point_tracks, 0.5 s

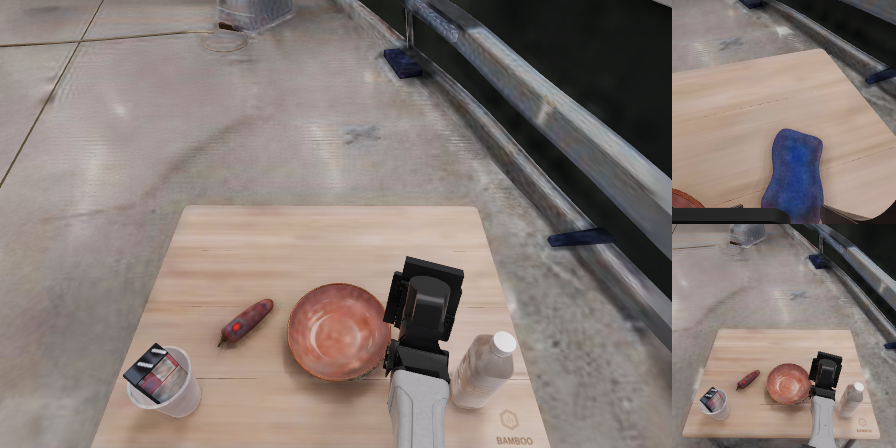R 159 167 726, 26 -28 93, 95 23 -20, 66. Camera 741, -1 -66 -75
0: (413.4, 345.3, 0.615)
1: (395.7, 303.6, 0.734)
2: (439.8, 315.8, 0.717)

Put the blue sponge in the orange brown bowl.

0: (419.5, 340.3, 0.645)
1: (403.2, 298.6, 0.765)
2: (449.4, 313.2, 0.743)
